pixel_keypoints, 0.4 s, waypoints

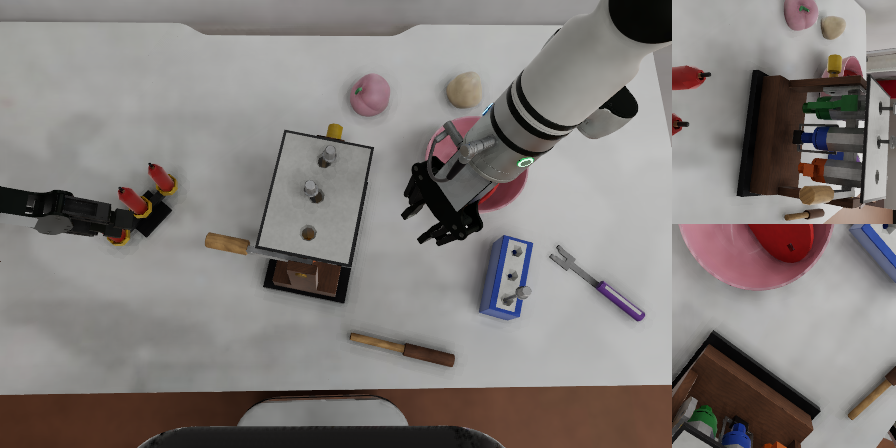R 94 -3 578, -31 42 85, 52 83 -23, 26. L -239 -1 568, 83 17 54, 56 -22 -80, 39. Camera 782, 3 -27 -96

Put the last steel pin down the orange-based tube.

R778536564688568556715624554 L148466500284490504272507497
